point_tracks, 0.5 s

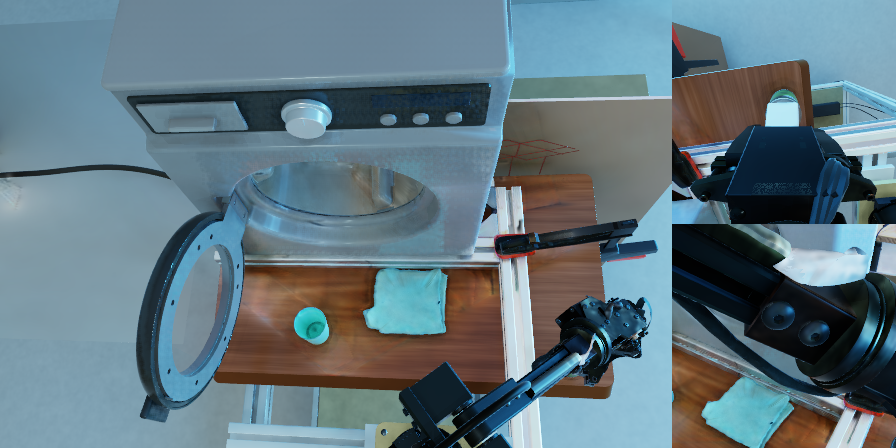R 321 161 783, 15 37 92, -20 92 -34, 42. Camera 938, -14 -38 -92
0: (609.6, 329.0, 0.673)
1: (586.4, 325.3, 0.794)
2: (583.7, 372.5, 0.773)

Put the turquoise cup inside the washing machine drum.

0: (569.7, 310.3, 0.638)
1: (542.4, 308.5, 0.761)
2: (557.1, 357.7, 0.737)
